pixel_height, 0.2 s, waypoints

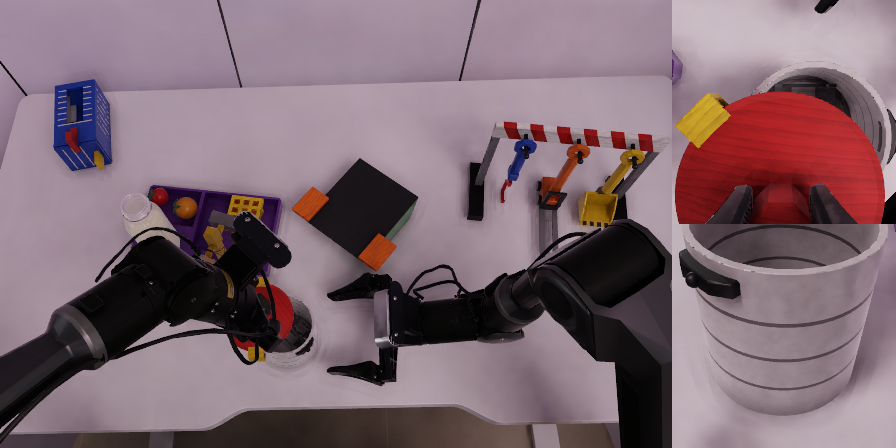R -21 803 224, -93 36 1, 1 0 100, 99. L -122 695 225, 19 96 19, 71 -1 -71, 20. Camera 850, -3 90 44, 100 3 0

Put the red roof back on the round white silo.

R338332047500500500501 L256312140501500500480
